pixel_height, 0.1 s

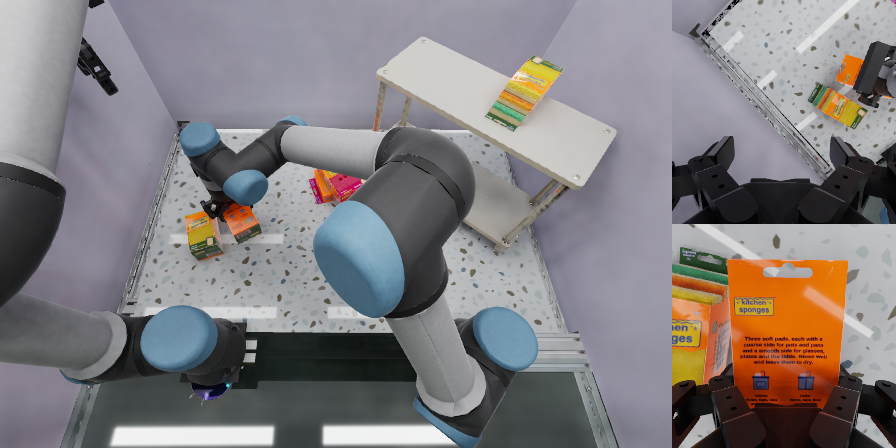R -272 770 457, -1 100 0, 85 0 53, 66. L -476 435 567, 1 100 1, 75 0 -66, 85. Camera 852, 0 88 48, 100 0 0

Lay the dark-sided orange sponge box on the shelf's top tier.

R237211084500501500499 L100080417
